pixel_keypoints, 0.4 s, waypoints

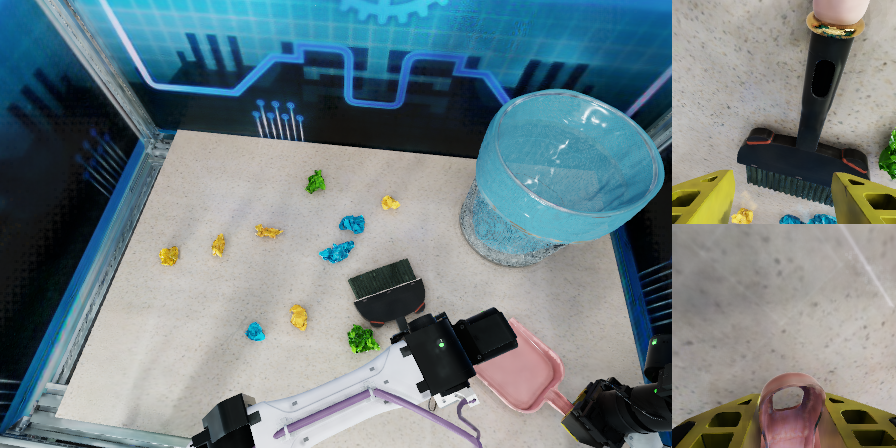R 403 325 620, -19 51 84, -76 47 -45, 25. L 153 200 650, 11 13 99, -88 46 4, 48. Camera 763, -1 -45 -89

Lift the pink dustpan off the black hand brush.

R794787511736782504729792525 L596695495567685494599664498
